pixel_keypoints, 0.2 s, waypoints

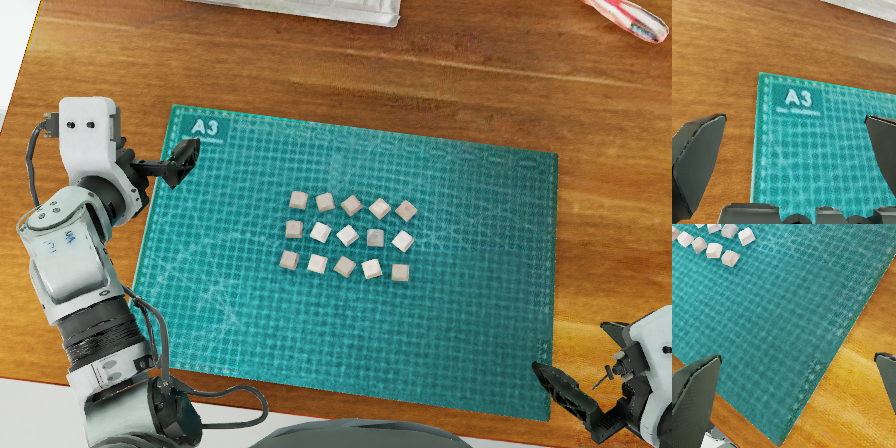R 224 118 661, -50 -37 79, 86 -34 38, 82. L -185 -82 737, 28 -56 78, 95 5 -31, 82. Camera 753, 0 -30 -96

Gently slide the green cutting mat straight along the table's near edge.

R858804494707720500790655495 L244465484350368488261365481
